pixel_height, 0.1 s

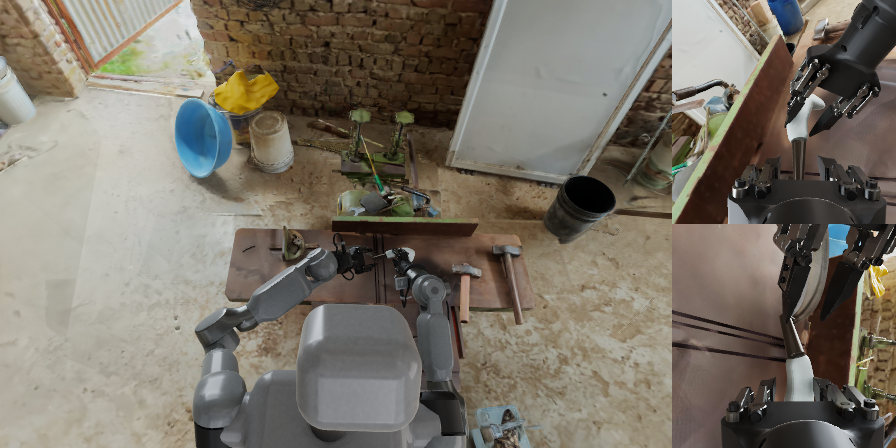R 231 1249 681, -19 65 73, -14 -76 64, 42. L 160 1223 656, 69 58 44, 23 39 -89, 43. Camera 1350, 1 84 55, 100 -1 0

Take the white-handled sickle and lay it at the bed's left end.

R394254104501500500458 L375257127500500500501
